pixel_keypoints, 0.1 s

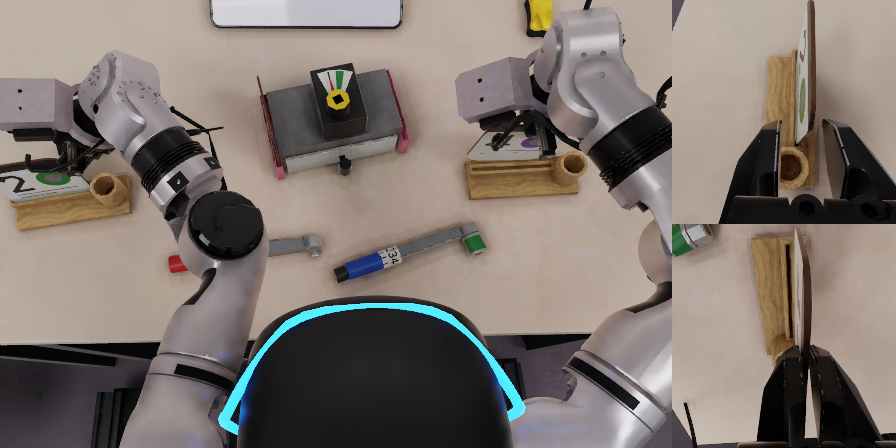R 224 -108 597, 9 24 97, -4 -97 25, 3. L -320 -76 609, -69 35 64, -18 -93 32, 24. Camera 671, 0 -30 -95

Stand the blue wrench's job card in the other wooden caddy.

R733276504706371501703348500 L270329500228376501228432499
